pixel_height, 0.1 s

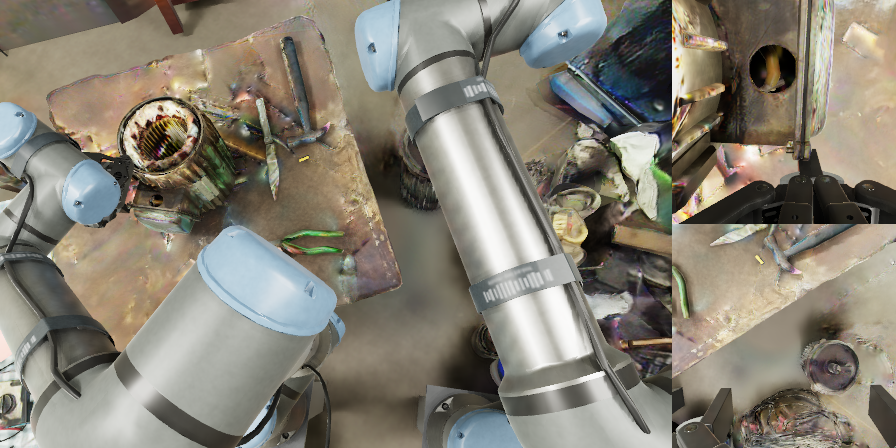R 79 613 461, -23 97 11, 26 -4 96, 87. L -483 821 309, 0 100 0, -11 0 -99, 0. Camera 975, -8 95 31, 100 8 0

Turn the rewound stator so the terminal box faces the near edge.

R422057362500500500501 L129211153500494499500
